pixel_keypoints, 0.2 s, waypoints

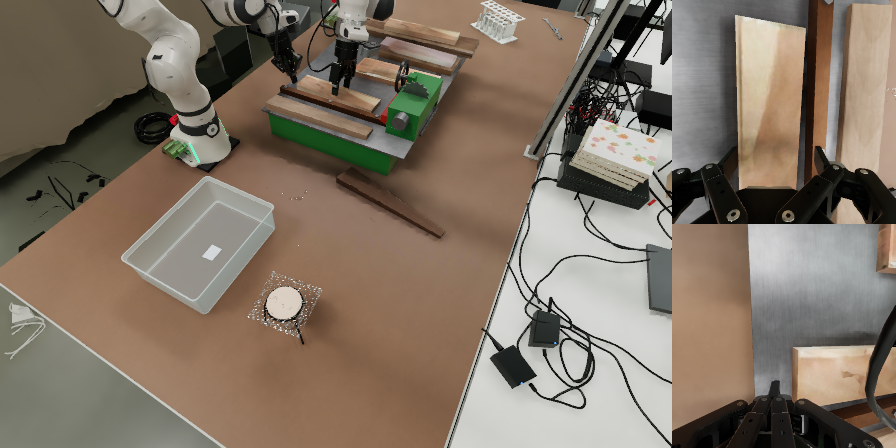R -151 -521 1318, 28 68 67, 83 18 -53, 0. L 14 -451 1258, -14 81 57, -45 46 -76, 88. Camera 868, -1 -60 -80

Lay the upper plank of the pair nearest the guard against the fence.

R446235500455285502461285498 L508252501494312494509305502
